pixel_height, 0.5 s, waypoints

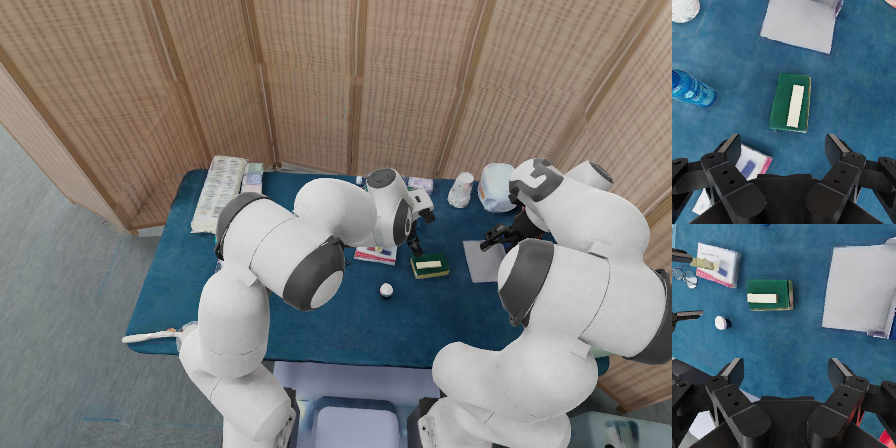R 435 946 574, -41 91 -4, 91 41 9, 84. L 226 1004 639, 37 93 6, 26 -5 -96, 83. Camera 1156, 0 82 57, 100 0 0

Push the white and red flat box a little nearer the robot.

R496250211 L402229150486455516494
